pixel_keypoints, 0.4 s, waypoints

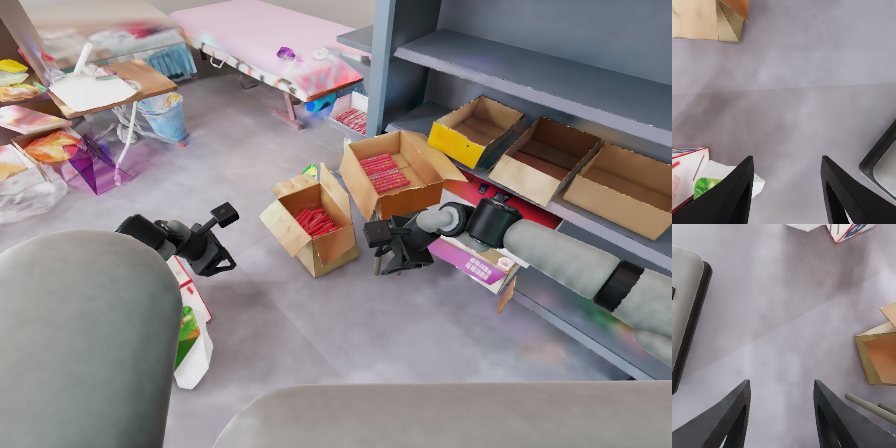R 97 79 680, -52 57 63, -25 -81 53, 40. L -246 80 744, 39 36 85, 65 55 -53, 43. Base. Camera 1217, 0 -69 -72

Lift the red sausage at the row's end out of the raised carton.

R587508500553579498543537502 L350528500398564502386541498 B519495500
